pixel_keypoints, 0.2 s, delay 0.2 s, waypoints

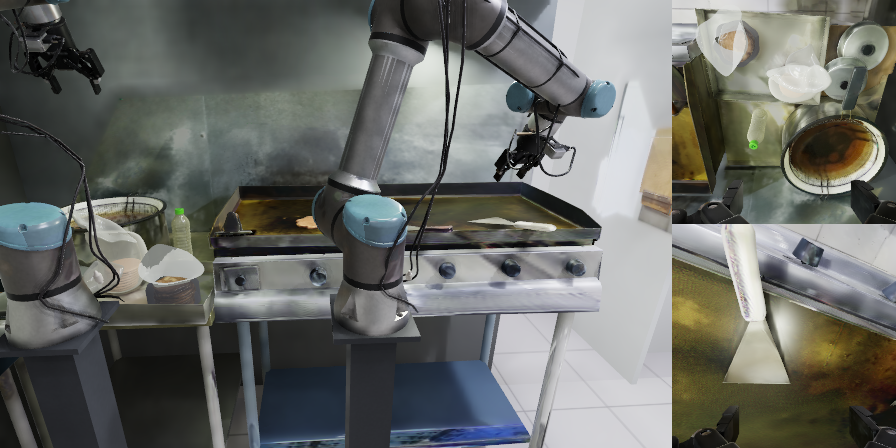R 509 -135 1173, -21 68 70, -91 13 -39, 87. L -627 -321 965, -5 66 75, -100 2 -8, 87. Camera 465, 0 -94 -35

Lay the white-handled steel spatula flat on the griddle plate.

R715430506702471508678478504
